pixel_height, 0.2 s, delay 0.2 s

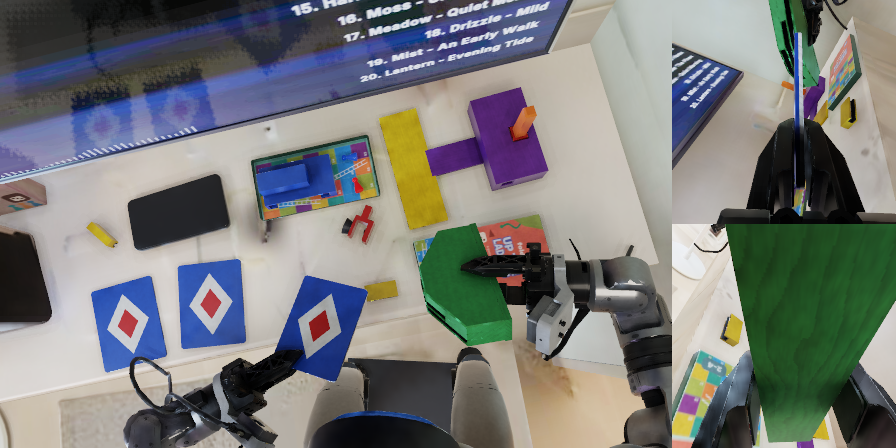R 78 739 67, -99 15 4, -9 -77 63, 35. L -138 762 -25, 87 -10 48, 26 92 -28, 4. Camera 850, -11 98 18, 99 12 0

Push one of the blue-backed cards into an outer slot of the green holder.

R471280110500500500465 L318342152483539474496
